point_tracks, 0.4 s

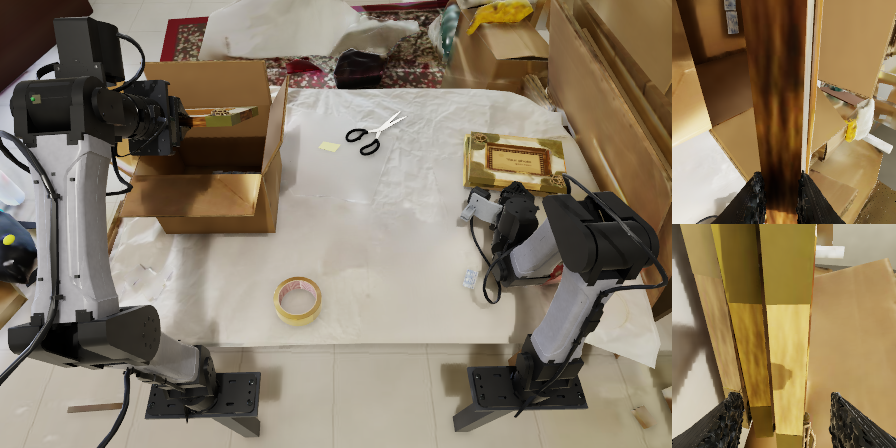R 411 -72 949, 36 -65 67, 3 -70 -71, 45. L -247 -163 658, 19 -18 97, -1 -98 -18, 17. Camera 844, -1 -55 -84
0: (509.7, 226.9, 0.869)
1: (509.2, 203.1, 0.972)
2: (518.7, 182.0, 0.926)
10: (131.8, 116.8, 0.542)
11: (181.0, 110.5, 0.655)
12: (182.7, 134.0, 0.661)

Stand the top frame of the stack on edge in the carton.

0: (515.4, 223.4, 0.870)
1: (514.6, 201.3, 0.975)
2: (525.7, 177.5, 0.923)
10: (150.6, 99.7, 0.581)
11: (190.0, 116.3, 0.700)
12: (189.7, 127.9, 0.700)
